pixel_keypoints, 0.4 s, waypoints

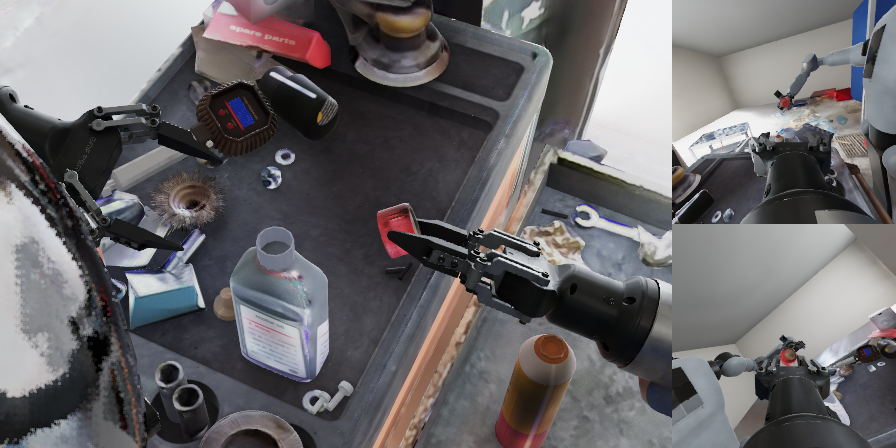R 53 5 691, -93 -37 3, 14 -27 95, 37. L -116 -19 752, 94 35 1, -31 85 -42, 86. Camera 790, 0 -62 -79

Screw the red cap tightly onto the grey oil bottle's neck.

R713567498560517538562503486 L211394538308563543362418557
